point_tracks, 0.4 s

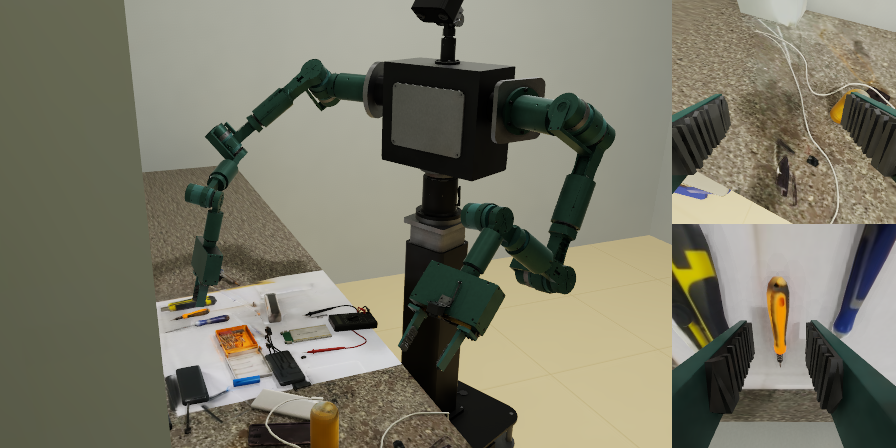R -390 214 1841, -23 94 24, 39 32 -86, 35. L 159 233 1172, -53 81 -23, -69 -26 68, 80. Base. Camera 886, 0 -94 -34
0: (206.6, 260.1, 1.812)
1: (197.0, 295.4, 1.865)
2: (201.1, 303.4, 1.818)
10: (456.2, 296.9, 1.200)
11: (402.7, 341.9, 1.206)
12: (445.8, 363.7, 1.138)
base: (0.000, 0.000, 0.000)

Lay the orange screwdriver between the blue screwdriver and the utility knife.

0: (205.9, 255.2, 1.807)
1: (196.3, 290.7, 1.860)
2: (200.4, 298.6, 1.812)
10: (456.2, 296.9, 1.200)
11: (402.6, 341.8, 1.206)
12: (445.8, 363.7, 1.138)
